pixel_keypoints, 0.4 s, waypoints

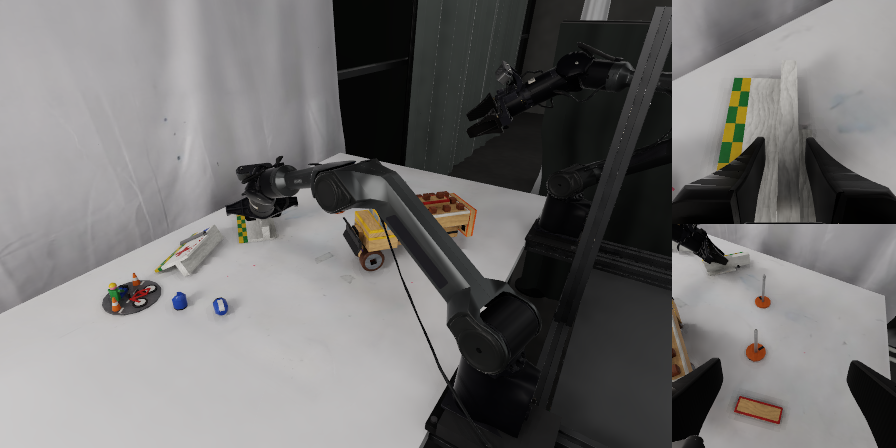R 326 -241 966, -79 36 50, 25 -55 80, 100. L -184 -27 1015, -18 23 96, 97 -14 22, 33. Camera 497, 0 -88 -47

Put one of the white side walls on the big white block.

R688310500637364496636336502 L426463501431484497423485504
